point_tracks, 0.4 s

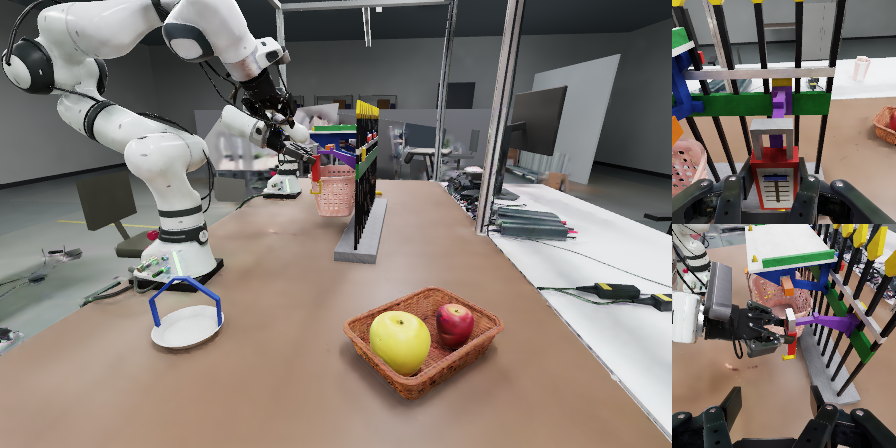R -156 -280 879, 26 46 85, 93 11 -34, 70. L -75 -221 1075, 88 47 -2, -19 32 -93, 45. Camera 454, 0 -95 -32
0: (261.0, 89.1, 0.778)
1: (267.0, 124.4, 0.895)
2: (294.8, 124.6, 0.864)
10: (283.5, 143.8, 1.078)
11: (311.7, 161.1, 1.045)
12: (316.6, 158.7, 1.105)

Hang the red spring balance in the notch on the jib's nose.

0: (261.0, 89.0, 0.778)
1: (267.0, 124.4, 0.895)
2: (294.7, 124.5, 0.864)
10: (289.2, 143.9, 1.073)
11: (319.1, 160.7, 1.059)
12: (320.9, 159.7, 1.082)
